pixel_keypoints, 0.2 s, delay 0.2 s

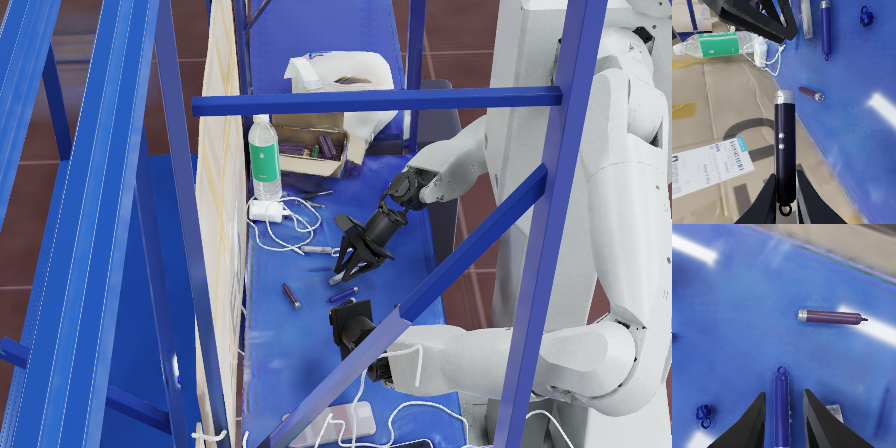R 15 96 2111, -63 76 18, -51 -58 64, 23. L 2 162 1939, -37 -27 89, 12 93 33, 12. Camera 1564, 0 -74 -68

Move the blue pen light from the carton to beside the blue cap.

R551480491518560489505538491 L527669500501641499500625501
